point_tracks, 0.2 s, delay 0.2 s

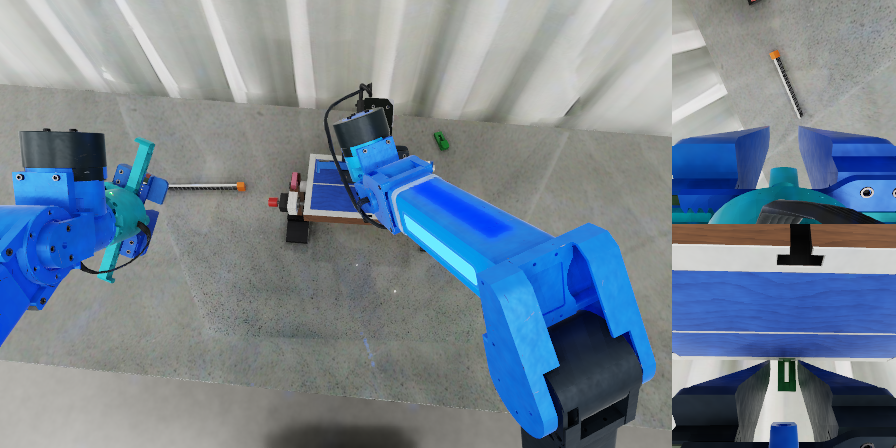R 60 -109 716, 3 -32 95, -100 -5 2, 24. L -238 -26 569, 2 -17 98, -38 91 17, 24. Camera 750, 0 -38 -92
0: (376.0, 173.9, 0.602)
1: (385.5, 159.2, 0.715)
2: (358.9, 158.1, 0.716)
10: (106.2, 219.2, 0.451)
11: (150.9, 219.5, 0.573)
12: (161.1, 189.1, 0.565)

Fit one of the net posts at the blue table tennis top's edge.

0: (375.6, 171.9, 0.599)
1: (384.5, 156.0, 0.712)
2: (358.1, 154.8, 0.712)
10: (106.3, 219.1, 0.451)
11: (151.0, 219.4, 0.573)
12: (161.2, 189.1, 0.565)
